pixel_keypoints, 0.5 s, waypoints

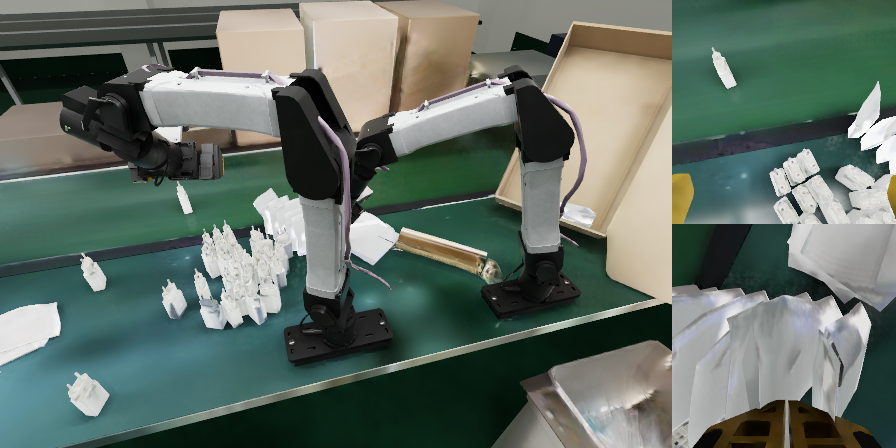R -21 -5 773, -33 50 80, 72 68 -13, 0. L -284 -104 665, -4 4 100, 100 -5 4, 94. Camera 613, 0 -76 -65

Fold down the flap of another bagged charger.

R519461496493502494500511495 L321395500
